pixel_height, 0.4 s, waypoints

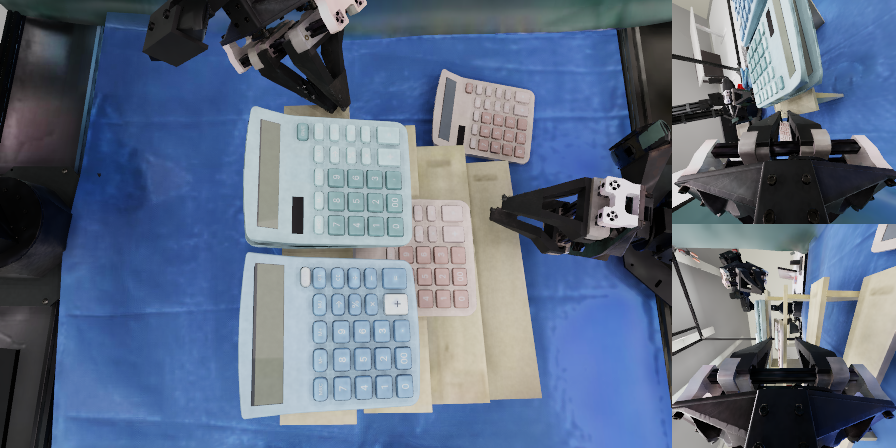R 172 502 138, -98 0 21, 0 100 1, 38. L -19 428 237, 50 66 -57, -71 69 18, 10. Camera 680, -3 97 24, 100 4 0

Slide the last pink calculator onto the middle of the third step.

R531142158499543501500 L405083133517479501526
